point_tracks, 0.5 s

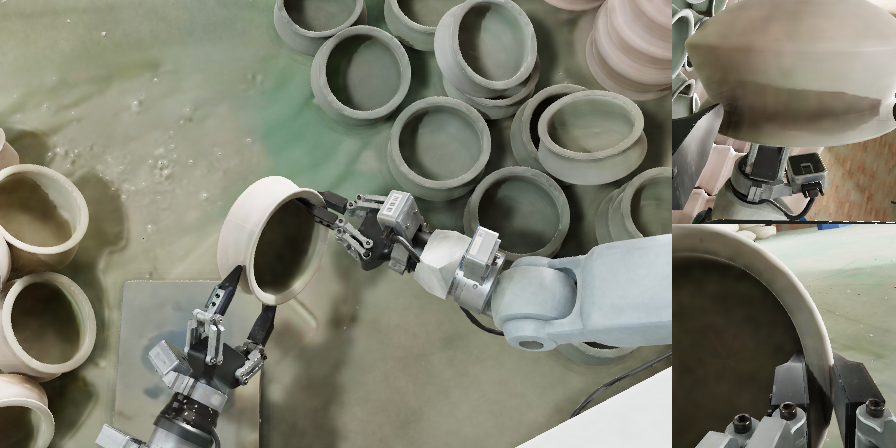R -37 -31 1003, -88 -41 25, 48 -80 36, 13. L -91 70 964, 41 -86 29, -37 -45 -82, 90. Camera 1202, 0 -31 -95
0: (394.8, 239.9, 0.973)
1: (298.6, 209.3, 0.997)
2: (311.9, 187.8, 1.009)
10: (209.8, 380.1, 0.929)
11: (235.2, 265.0, 0.919)
12: (277.6, 302.5, 1.009)

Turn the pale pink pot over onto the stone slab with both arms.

0: (390.9, 250.0, 0.970)
1: (295.9, 217.7, 0.995)
2: (303.7, 204.3, 1.003)
10: (215.0, 371.5, 0.930)
11: (240.9, 256.7, 0.919)
12: (283.4, 294.8, 1.009)
